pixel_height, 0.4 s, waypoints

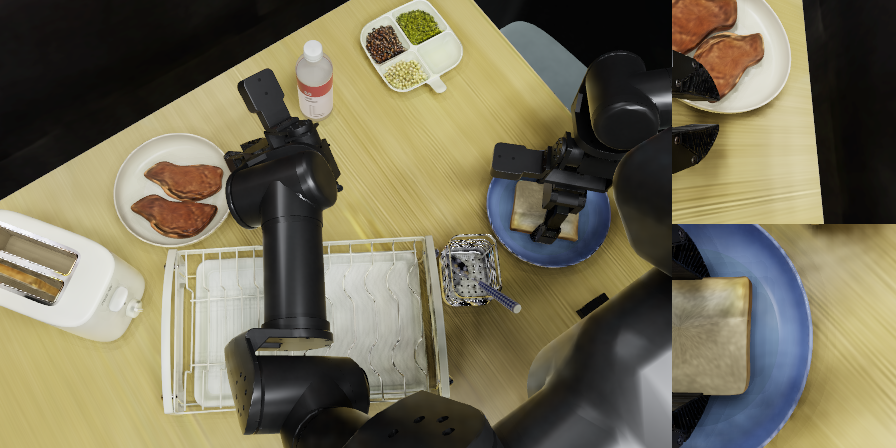R 361 1053 354, 1 100 0, 19 0 98, 89. L -160 967 426, -53 77 36, 76 24 61, 21. Camera 1056, 0 95 30, 100 0 0

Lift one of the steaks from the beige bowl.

R539212002500500500517 L241155089500500500499
